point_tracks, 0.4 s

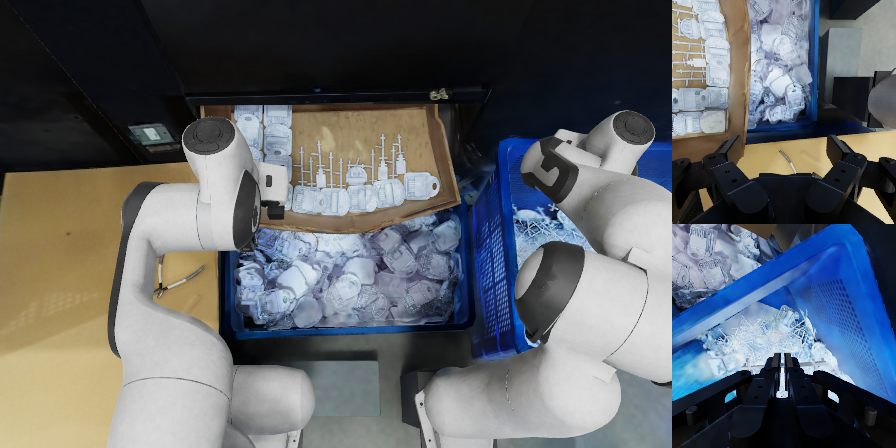R 527 -87 1103, 8 23 97, 52 -84 15, 4. L -163 -2 926, 2 35 93, 1 93 -36, 85. Camera 1622, -1 -35 -94
0: (581.4, 169.6, 0.987)
1: (557.5, 191.4, 1.102)
2: (562.1, 182.8, 1.105)
10: (241.3, 198.2, 0.814)
11: (252.3, 248.2, 0.908)
12: (255.3, 198.6, 0.945)

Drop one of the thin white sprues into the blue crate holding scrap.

0: (587.2, 168.7, 0.997)
1: (560.7, 192.9, 1.110)
2: (568.2, 179.3, 1.116)
